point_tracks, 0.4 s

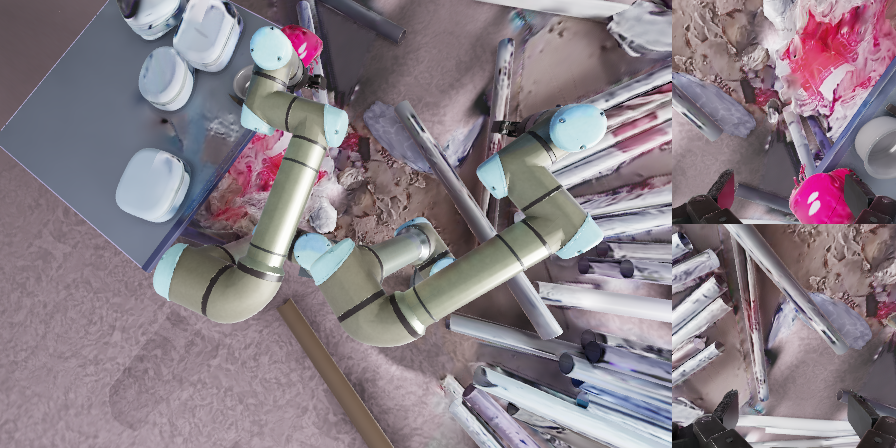R 460 -231 809, 22 -25 94, -96 -21 17, 88. L -97 -393 918, 9 -18 98, -99 -14 7, 88. Camera 1667, -11 -23 -97
0: (536.0, 131.0, 0.696)
1: (541.5, 135.6, 0.800)
2: (496.2, 128.7, 0.818)
10: (292.8, 75.2, 0.801)
11: (283.9, 84.5, 0.922)
12: (320.8, 88.7, 0.915)

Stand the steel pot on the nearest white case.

10: (273.7, 49.2, 0.922)
11: (263.0, 69.7, 1.041)
12: (296.1, 74.3, 1.043)
